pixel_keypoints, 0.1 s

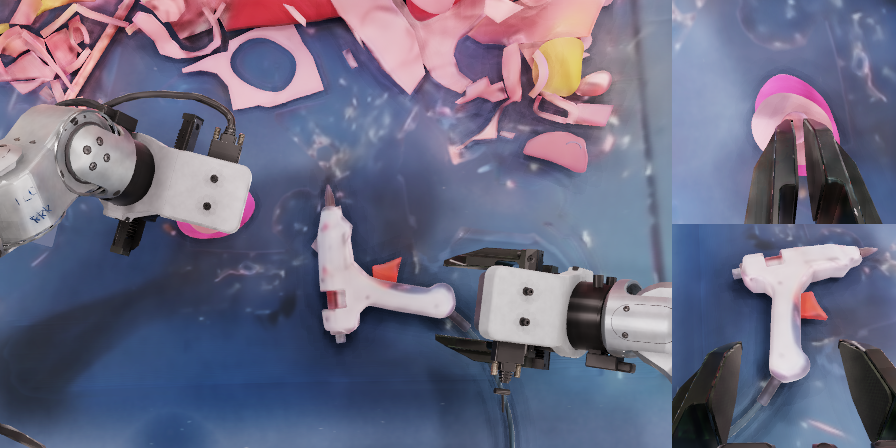R 95 62 655, -77 -4 64, 14 -98 11, 54. L -107 -14 691, 43 22 88, -26 96 -11, 5. Camera 714, 3 -11 -99

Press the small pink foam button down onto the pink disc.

R762639500611687500623543500 L281417500371492500377458500
